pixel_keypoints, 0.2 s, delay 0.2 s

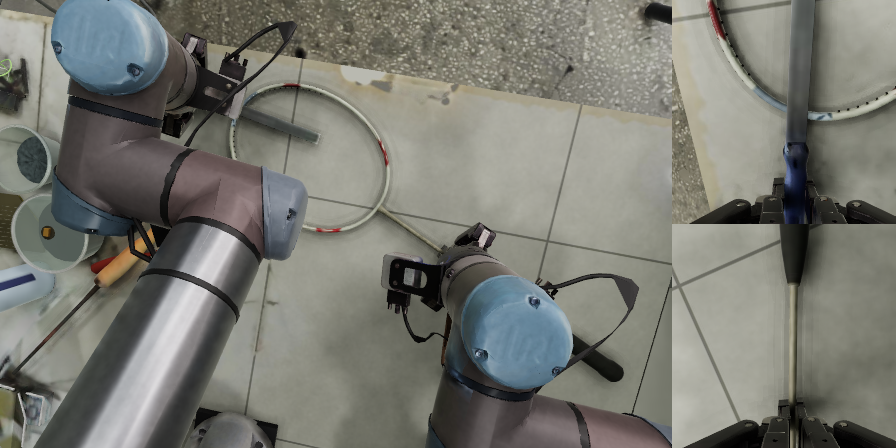R 164 48 622, 8 -13 99, -57 81 15, 7. L -208 -193 625, -11 -18 98, -32 94 13, 19. Camera 642, -9 12 -99

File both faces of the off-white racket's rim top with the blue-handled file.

R628578500615540501606556499 L330284490351313489354294493
